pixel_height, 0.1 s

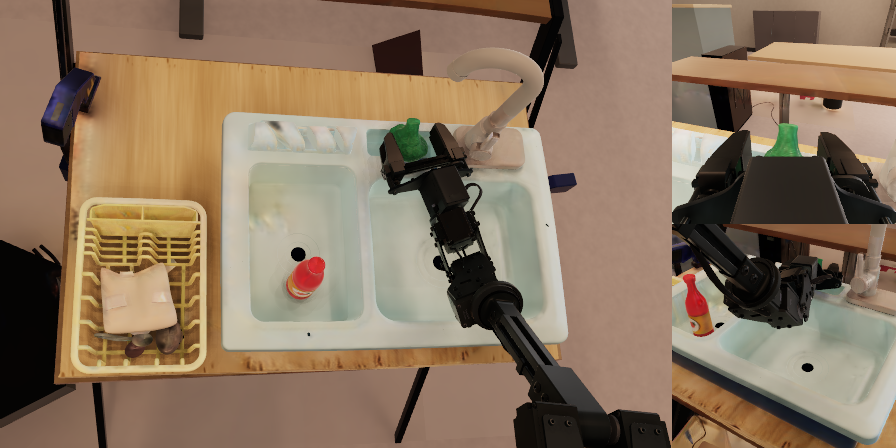R 241 666 305, -30 13 94, 95 0 31, 51. Camera 780, 21 93 29, 98 -22 0

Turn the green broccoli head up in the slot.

R412143109500500500501
